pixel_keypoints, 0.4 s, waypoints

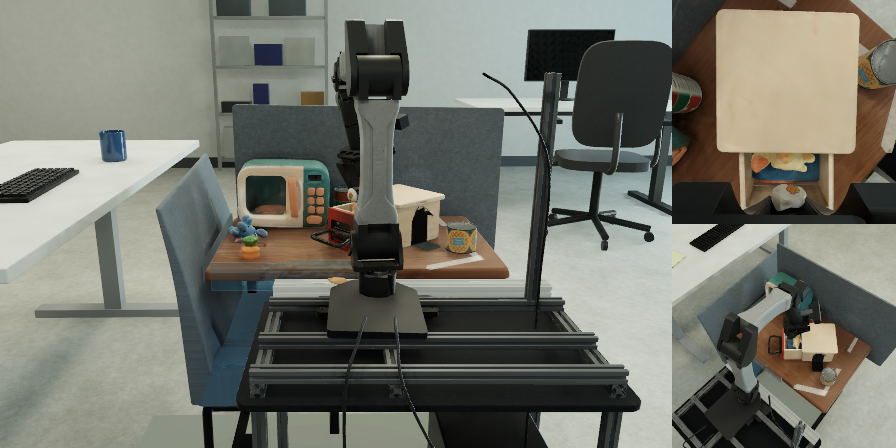R 46 -65 1244, 25 87 43, 65 19 -74, 29. Camera 402, 0 -96 -28

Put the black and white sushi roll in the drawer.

R508386505519464496525466513
